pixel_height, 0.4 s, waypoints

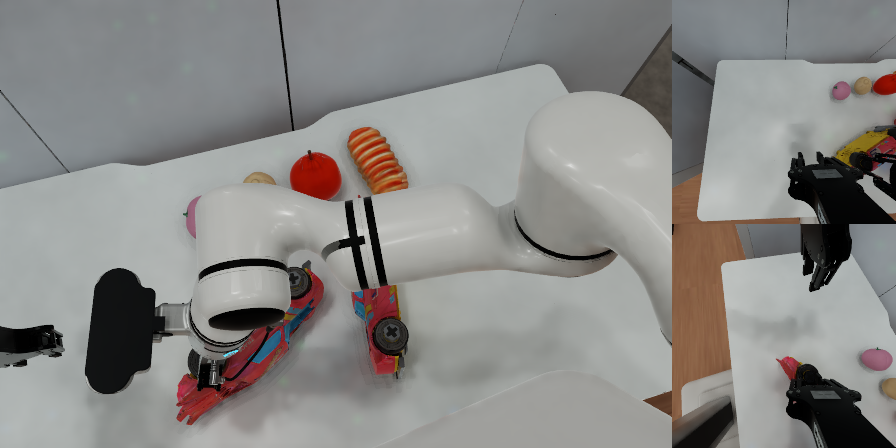R -151 626 138, -28 96 3, -3 -3 100, 30. L -322 560 129, -5 99 16, 96 0 28, 31. Camera 748, 0 89 45, 100 0 0

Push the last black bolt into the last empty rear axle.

R313303175500500500501 L035353188500500500501
